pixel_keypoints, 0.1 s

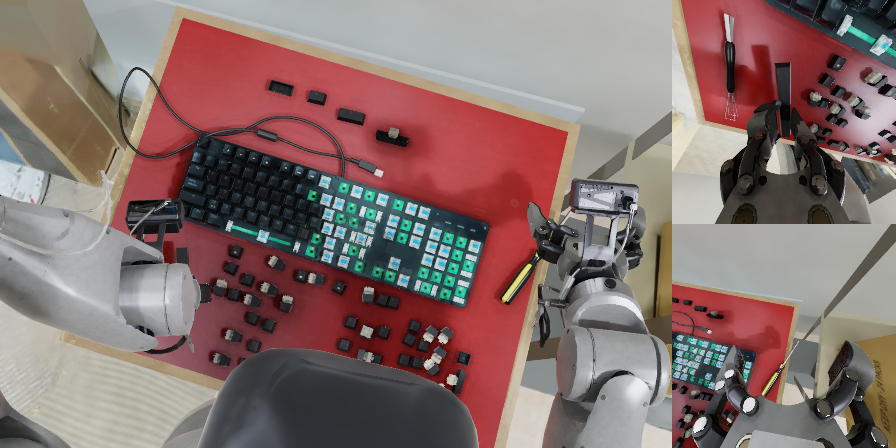R 304 -19 1085, 7 -70 71, 100 9 -1, 121. L -205 91 1175, -1 4 100, 100 -5 1, 12. Camera 1218, 0 -17 -99

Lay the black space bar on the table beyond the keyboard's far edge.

L332606496355599497341600497
